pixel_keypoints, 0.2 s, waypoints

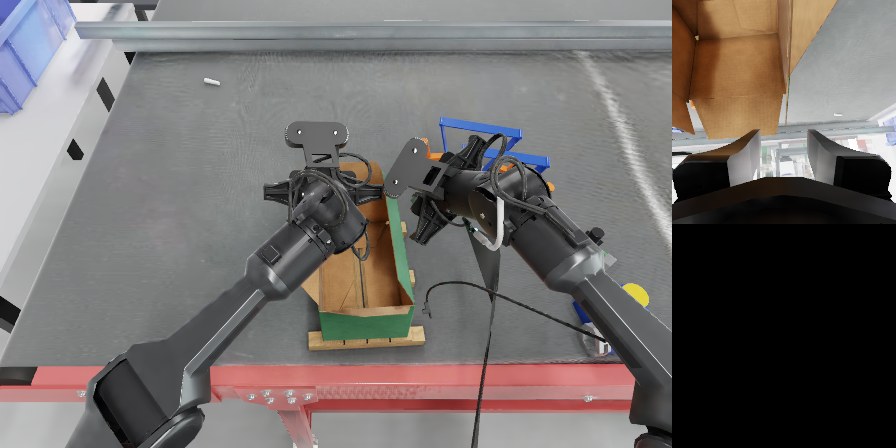R 140 -56 662, -17 -14 97, -51 86 4, 26. L -23 -63 673, -8 -26 96, -100 0 -9, 42. Camera 746, -1 -57 -82

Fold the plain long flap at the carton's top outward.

L481466526462446526498446522
